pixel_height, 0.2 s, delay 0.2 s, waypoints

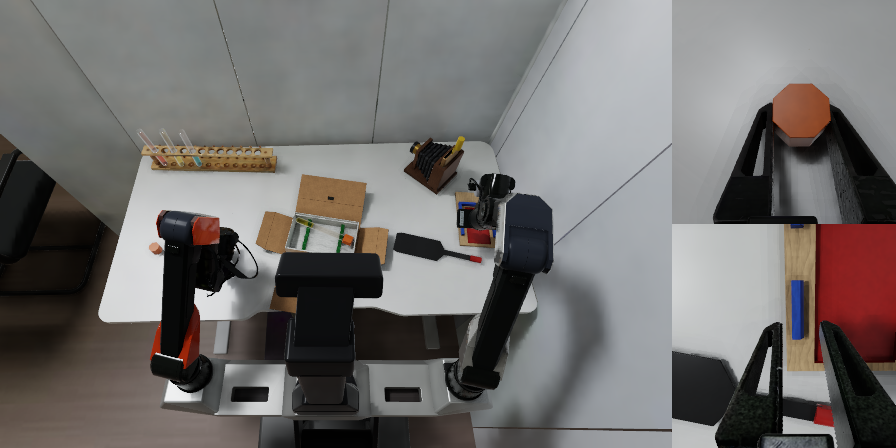R 364 916 503, 3 90 42, 100 0 -7, 19. L -385 974 474, -49 53 69, 82 2 57, 27. Camera 986, -1 88 48, 100 1 0

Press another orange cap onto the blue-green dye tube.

R469221071500501501501 L203210094500512499473
